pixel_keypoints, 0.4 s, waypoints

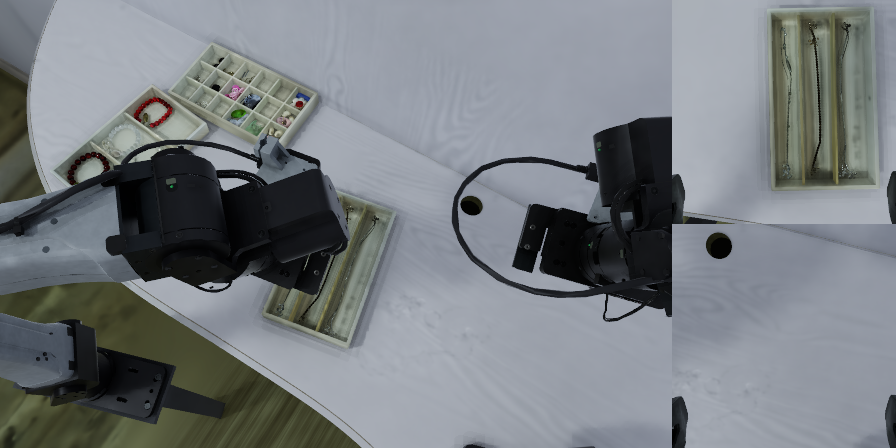R 263 36 553, 12 8 99, 95 27 -13, 98. L -68 17 583, 13 -1 99, 93 34 -12, 98. Camera 736, 0 -40 -92

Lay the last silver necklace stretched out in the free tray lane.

R783545500680525500791572500 L405533491488548491392495493
